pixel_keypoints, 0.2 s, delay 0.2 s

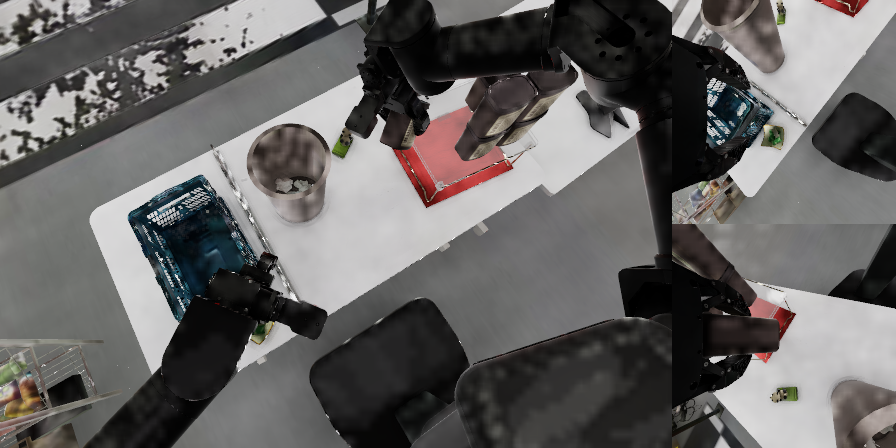R 164 -235 843, 33 24 91, -77 -48 41, 65. L -159 131 727, -12 13 98, -39 90 -17, 88. Camera 956, 0 -30 -95

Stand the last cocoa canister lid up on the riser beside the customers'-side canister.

R564288497590335498567316492 L413619544410653533434579539
